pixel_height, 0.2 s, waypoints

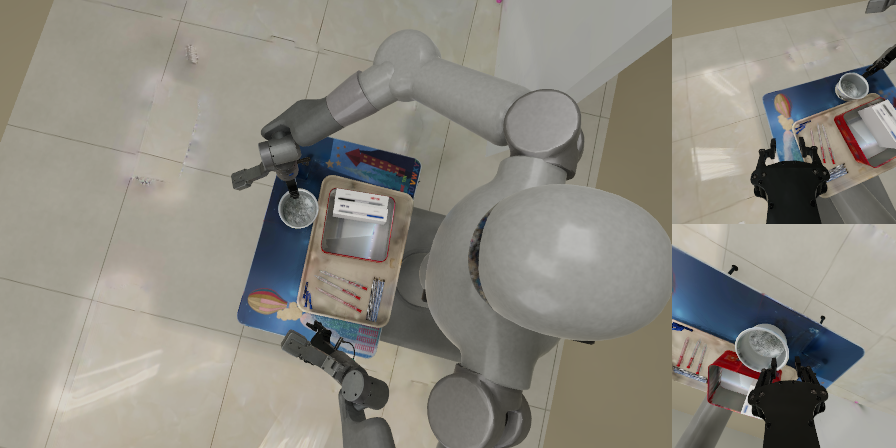R -109 1254 261, 3 99 -12, -25 12 96, 34. L -62 1141 -131, -51 80 32, 49 -4 87, 43. Camera 1348, 1 99 13, 100 -1 0

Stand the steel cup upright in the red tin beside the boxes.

R293187095500500500499 L305342208500501502499
